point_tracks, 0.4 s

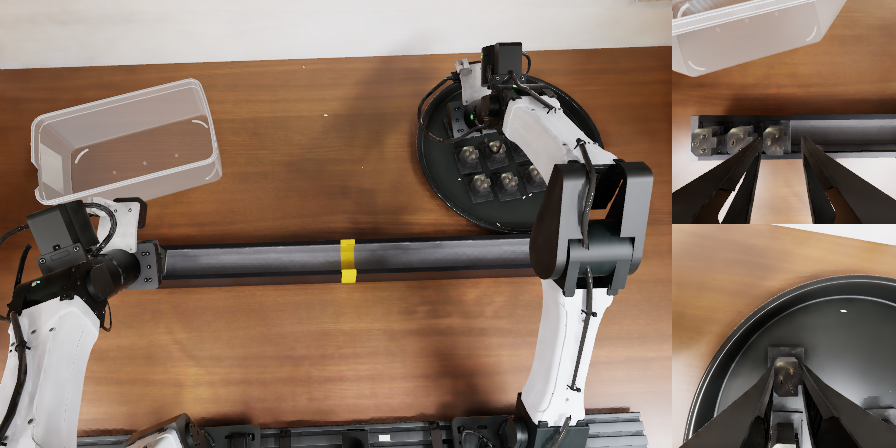R 246 -205 891, -9 -13 99, 98 -20 6, 29. L -303 50 720, 0 -13 99, 100 -4 0, 39. Camera 792, -1 -36 -93
0: (486.7, 113.5, 0.773)
1: (449.2, 122.2, 0.890)
2: (473.1, 117.7, 0.893)
10: (107.9, 273.4, 0.601)
11: (163.7, 254.9, 0.720)
12: (126.8, 256.4, 0.720)

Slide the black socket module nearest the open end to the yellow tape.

0: (487.1, 114.8, 0.776)
1: (446.2, 124.1, 0.892)
2: (476.7, 118.4, 0.897)
10: (107.9, 273.3, 0.601)
11: (163.5, 254.8, 0.720)
12: (126.8, 256.3, 0.720)
